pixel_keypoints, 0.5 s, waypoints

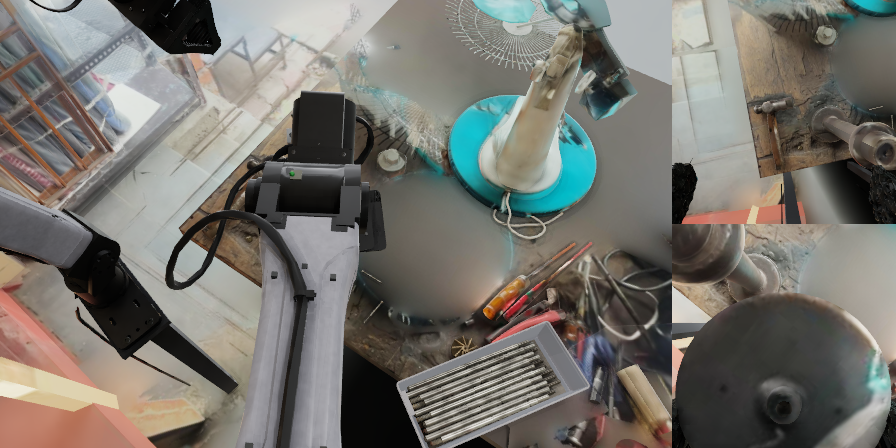R -11 7 588, 2 9 100, 99 -10 -1, 83. L -173 -233 554, 36 13 92, 68 65 -35, 94. Camera 822, 0 -46 -89

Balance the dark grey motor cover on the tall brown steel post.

R414436390397466414474449414
